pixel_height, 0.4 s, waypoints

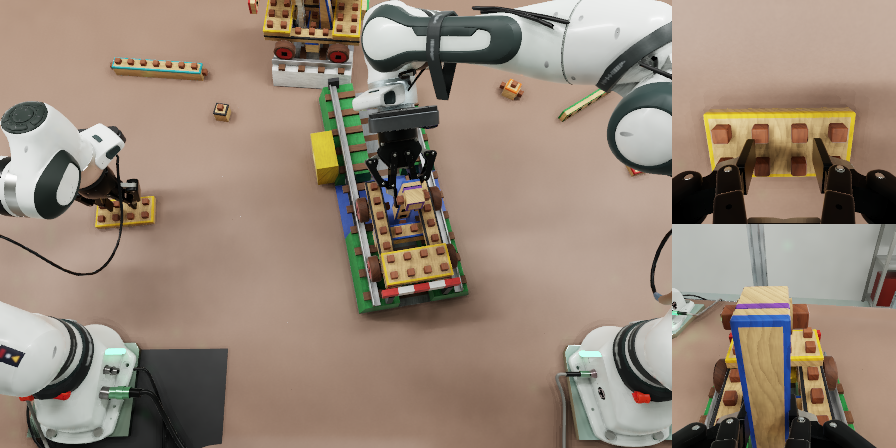R 126 875 377, 13 50 -85, -99 0 -15, 32. L -479 998 421, 1 100 0, 100 -1 9, 49. Camera 1035, -1 94 35, 100 1 0

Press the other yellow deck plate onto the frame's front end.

R403203140498498502468 L123206028499500502501
